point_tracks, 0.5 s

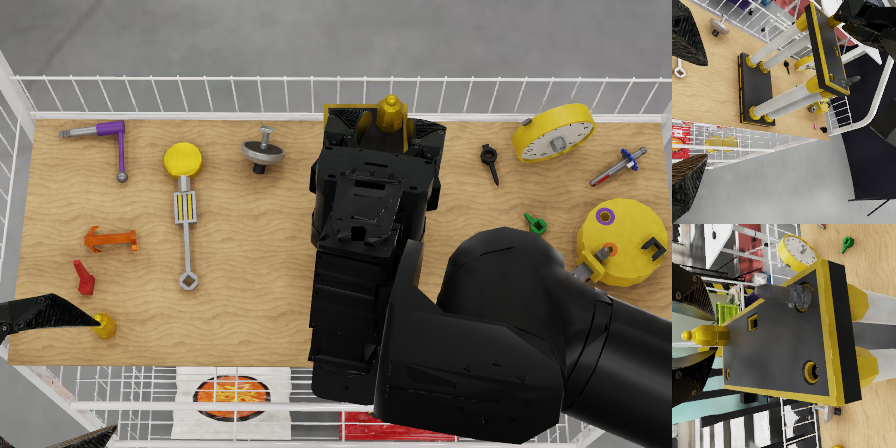R 42 -80 853, 13 -48 87, -99 -15 6, 28. L -179 120 850, 78 -10 62, 17 98 -5, 78. Camera 1025, 0 -35 -94
0: (373.5, 192.4, 0.749)
1: (418.1, 128.0, 0.851)
2: (358.5, 119.5, 0.854)
10: (-38.8, 405.8, 0.775)
11: (120.7, 435.8, 0.847)
12: (101.3, 313.5, 0.852)

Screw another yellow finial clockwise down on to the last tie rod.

0: (370.8, 210.0, 0.724)
1: (416.6, 141.3, 0.826)
2: (355.0, 132.5, 0.829)
10: (-38.5, 405.8, 0.775)
11: (121.0, 435.9, 0.847)
12: (101.6, 313.5, 0.852)
